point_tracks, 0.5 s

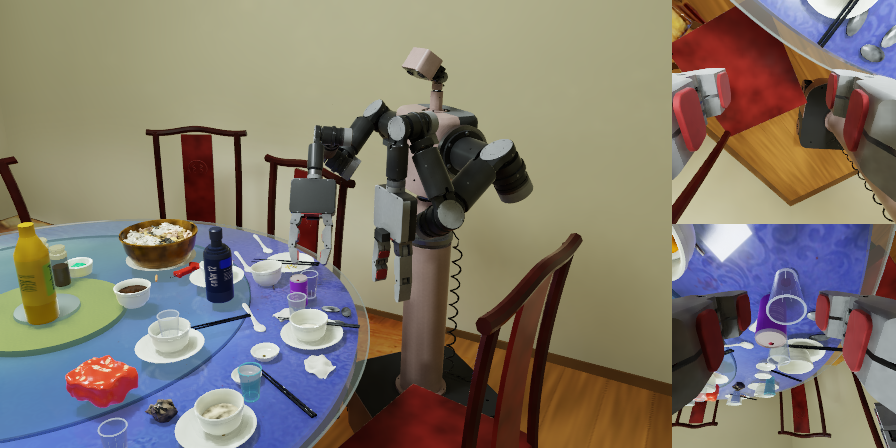R -83 117 1845, -5 98 -18, 99 3 -11, 72. L 142 165 1535, -1 94 34, -37 -32 87, 106. Camera 850, 0 -94 -34
0: (311.7, 223.7, 1.867)
1: (294.9, 260.9, 1.850)
2: (324.1, 262.0, 1.840)
10: (392.8, 244.6, 1.494)
11: (380.0, 277.6, 1.590)
12: (401.9, 297.9, 1.480)

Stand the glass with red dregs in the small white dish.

0: (311.8, 225.2, 1.866)
1: (295.0, 262.4, 1.848)
2: (324.3, 263.5, 1.839)
10: (392.8, 244.6, 1.494)
11: (380.0, 277.6, 1.590)
12: (402.0, 298.0, 1.480)
